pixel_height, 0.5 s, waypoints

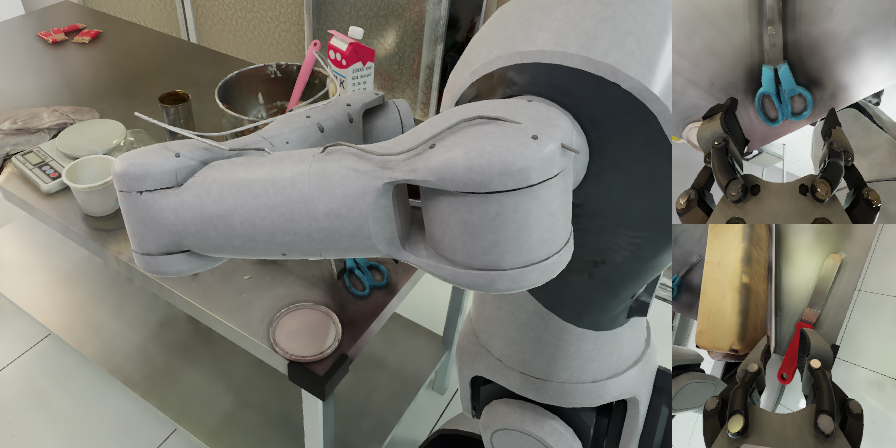R 324 575 1004, -77 64 1, 25 28 93, 31. L 50 649 662, 0 100 0, 96 0 27, 88. Camera 677, 0 65 76, 100 0 0

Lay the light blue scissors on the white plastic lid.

R499116102500500500501 L365274006500500500501
